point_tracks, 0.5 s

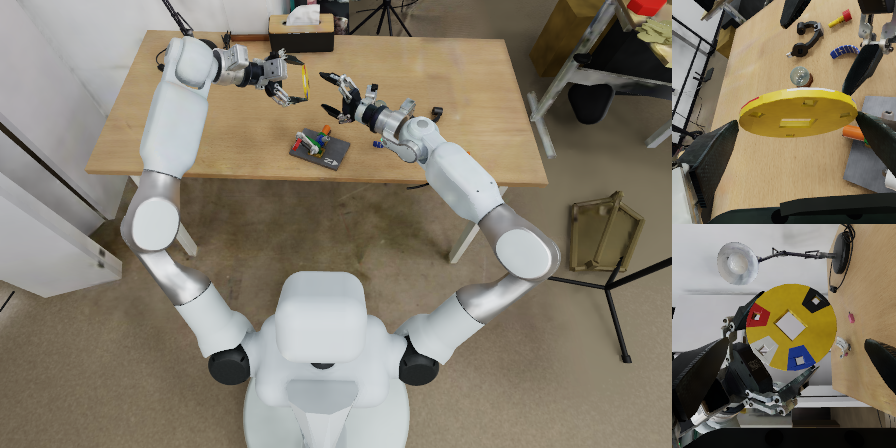R -41 -351 934, -82 -50 28, 1 48 88, 99. L -82 -373 938, 75 -12 65, 7 99 10, 86. Camera 877, 1 -48 -88
0: (358.8, 108.5, 0.900)
1: (319.1, 70.6, 0.882)
2: (321.5, 107.3, 0.986)
10: (264.7, 75.6, 0.861)
11: (306.6, 103.1, 0.944)
12: (303.4, 61.5, 0.933)

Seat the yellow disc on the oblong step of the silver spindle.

0: (356.2, 105.5, 0.890)
1: (314.7, 68.9, 0.874)
2: (321.5, 103.7, 0.982)
10: (264.9, 75.7, 0.861)
11: (307.0, 100.7, 0.942)
12: (303.8, 63.7, 0.933)
